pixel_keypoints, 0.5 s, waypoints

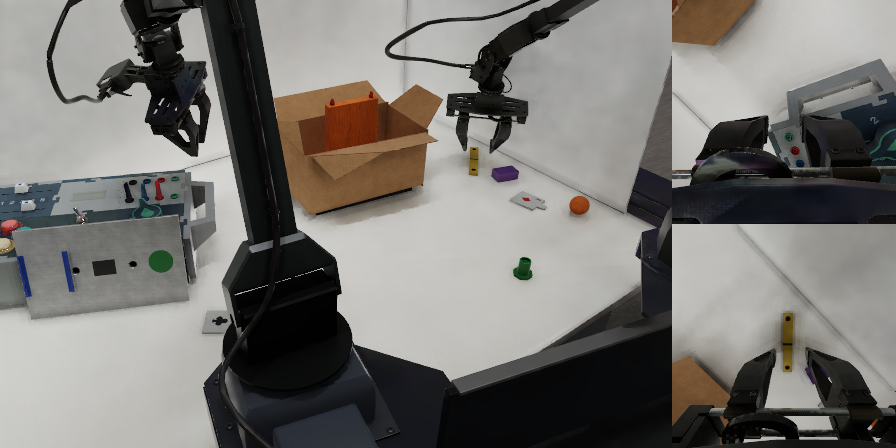R 286 -160 1201, 2 68 74, 98 13 -15, 43. L -220 -132 941, 10 67 73, -19 73 -65, 28. Camera 586, 0 -83 -56

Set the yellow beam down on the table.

R648314508623384510657388508 L318288501332408483338381494
